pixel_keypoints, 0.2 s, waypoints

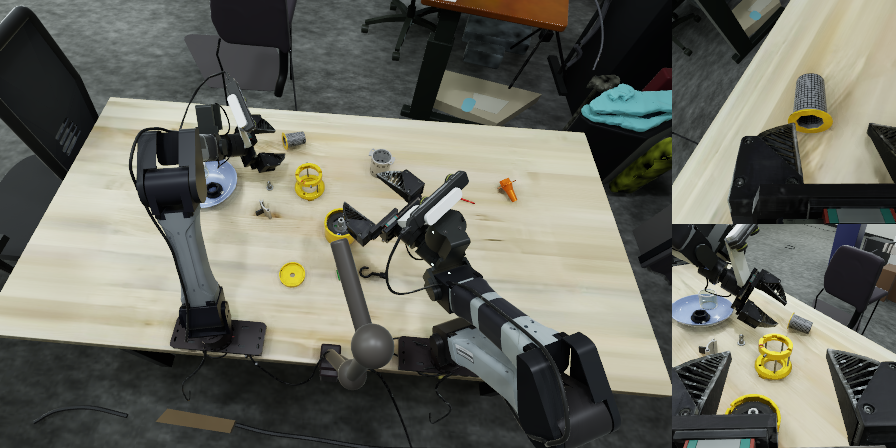R 62 -70 768, -67 -63 38, 73 -64 23, 92. L -165 -229 1026, 72 -22 66, 39 91 -13, 70. Camera 846, 2 -50 -87

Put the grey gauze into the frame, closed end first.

R572505500509476499549425501 L405380524448396520439358520
